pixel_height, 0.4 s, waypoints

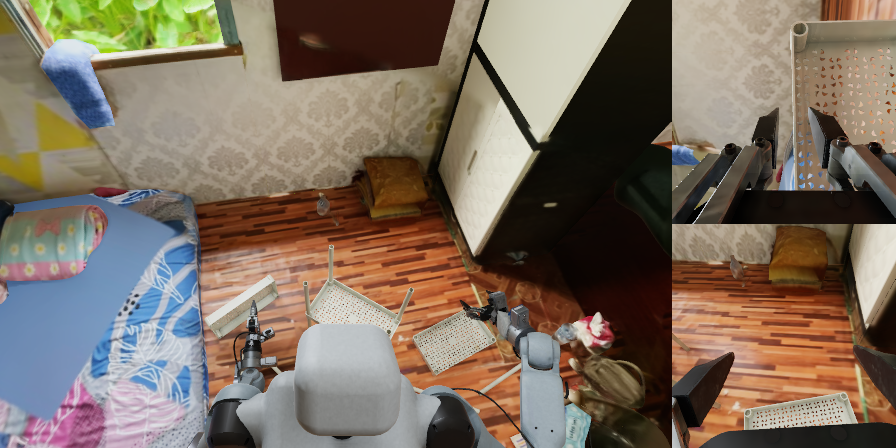R 489 1231 523, -28 57 77, 94 0 34, 101. L -287 1453 572, -8 0 100, 0 100 0, 26. Camera 1624, 2 84 55, 100 -2 0

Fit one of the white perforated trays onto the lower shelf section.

L248293173500500500499
